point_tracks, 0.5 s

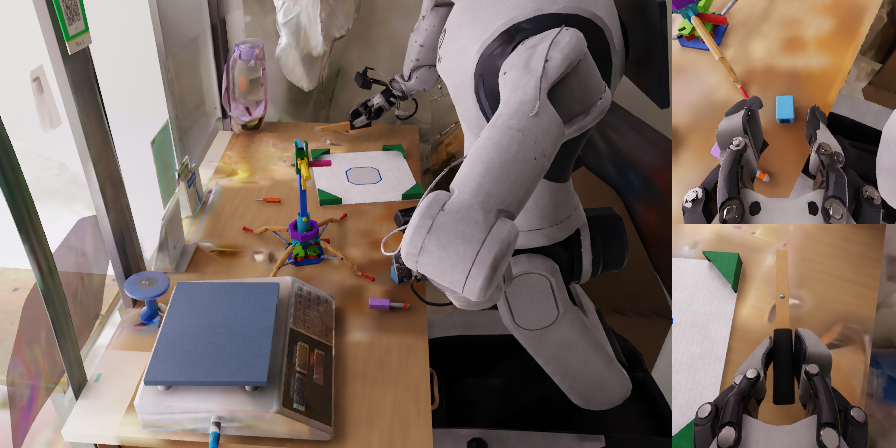R 58 -311 1753, -81 55 20, -20 -58 79, 20. L 147 78 1195, -36 -5 93, 91 -23 34, 40. Camera 825, 0 -82 -58
0: (387.6, 98.5, 1.729)
1: (356.6, 124.9, 1.737)
2: (353.6, 119.1, 1.769)
10: (436.9, 268.5, 1.083)
11: (419.3, 258.0, 1.205)
12: (394.2, 265.3, 1.184)

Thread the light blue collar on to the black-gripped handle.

0: (387.3, 100.9, 1.681)
1: (356.3, 128.2, 1.682)
2: (353.4, 124.9, 1.700)
10: (436.9, 268.5, 1.083)
11: (419.4, 258.0, 1.205)
12: (394.0, 265.3, 1.184)
